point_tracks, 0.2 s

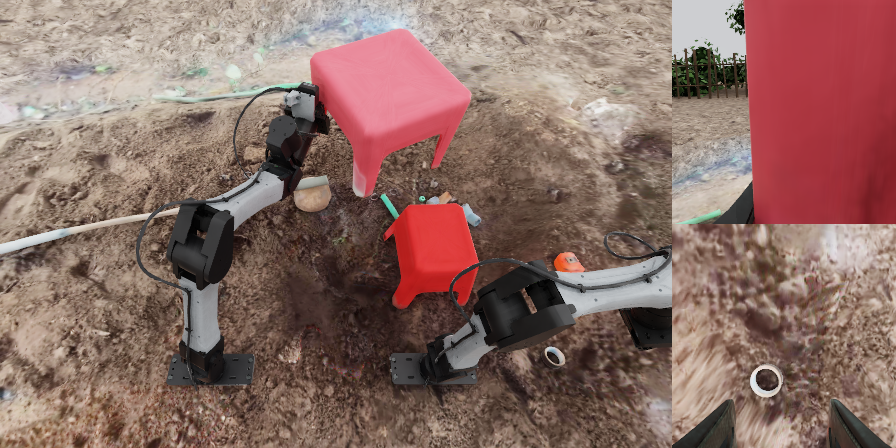R 587 213 682, 35 61 71, -9 78 -62, 46. L -40 -316 842, 33 -91 26, 94 29 -18, 15. Camera 1296, 0 -55 -84
0: (656.7, 306.6, 0.597)
1: (630.8, 317.9, 0.702)
2: (646.0, 350.9, 0.662)
10: (301.5, 134.3, 0.811)
11: (326.3, 93.9, 0.839)
12: (312.6, 90.6, 0.845)

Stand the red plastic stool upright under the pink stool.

0: (656.9, 306.6, 0.597)
1: (630.7, 317.8, 0.703)
2: (646.1, 351.0, 0.661)
10: (314.9, 141.8, 0.803)
11: (339.6, 101.5, 0.832)
12: (331.9, 99.3, 0.836)
